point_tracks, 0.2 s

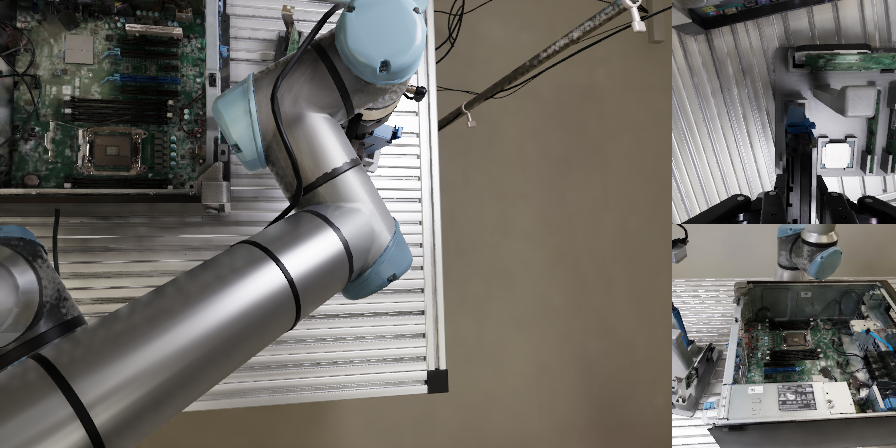R 31 -142 727, -3 5 100, 21 -98 6, 24. Camera 867, 20 -8 -98
0: (364.8, 100.0, 0.607)
1: (354.7, 140.0, 0.726)
2: (361.1, 110.0, 0.728)

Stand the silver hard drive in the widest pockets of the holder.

0: (361.6, 104.6, 0.625)
1: (354.0, 134.8, 0.744)
2: (356.9, 121.6, 0.745)
